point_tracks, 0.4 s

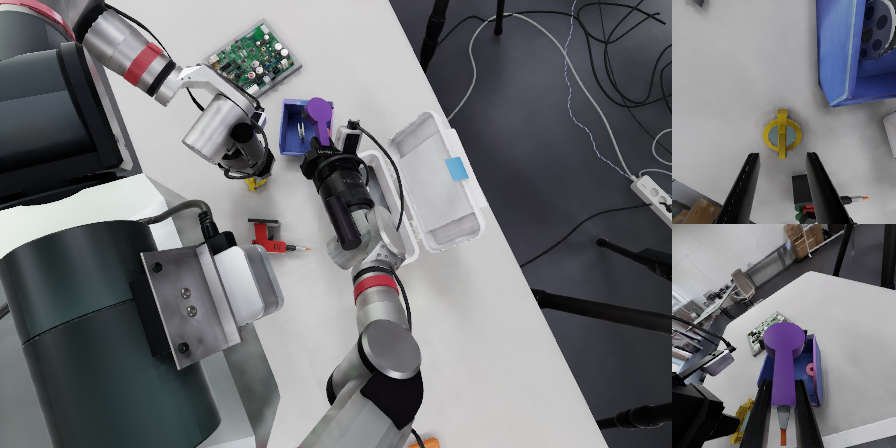R -30 -165 823, -32 -79 53, 88 -4 47, 20. L -191 -123 882, 0 16 99, 97 23 -3, 48. Camera 918, 0 -15 -99
0: (340.6, 187.6, 0.760)
1: (313.1, 144.8, 0.814)
2: (330.3, 145.8, 0.833)
10: (238.0, 150.7, 0.763)
11: (265.6, 172.6, 0.880)
12: (236.4, 165.9, 0.883)

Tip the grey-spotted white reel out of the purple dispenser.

0: (328.4, 206.2, 0.757)
1: (304.1, 157.0, 0.798)
2: (311.1, 158.9, 0.813)
10: (237.9, 150.7, 0.763)
11: (265.6, 172.7, 0.880)
12: (236.1, 165.9, 0.883)
